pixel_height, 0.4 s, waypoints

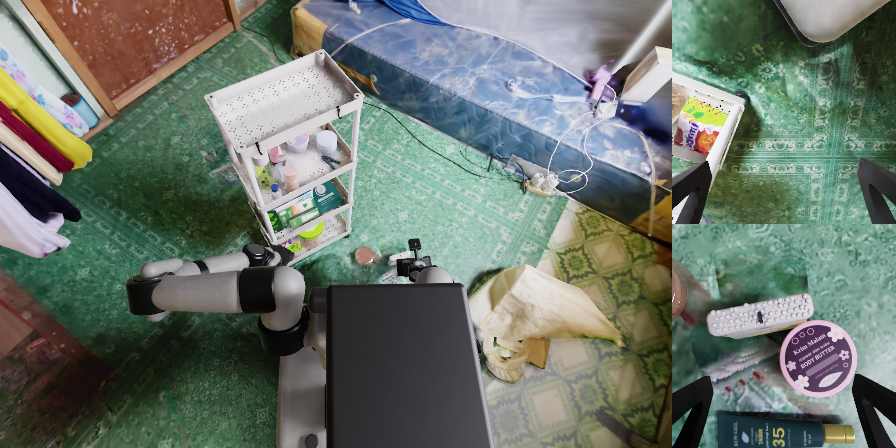R 298 1373 527, -8 86 51, 99 2 13, 88. L -197 1136 406, -3 100 1, -55 -1 -83, 89. Camera 1494, 0 89 46, 100 0 0

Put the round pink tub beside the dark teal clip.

R418271090490513497501 L276272358
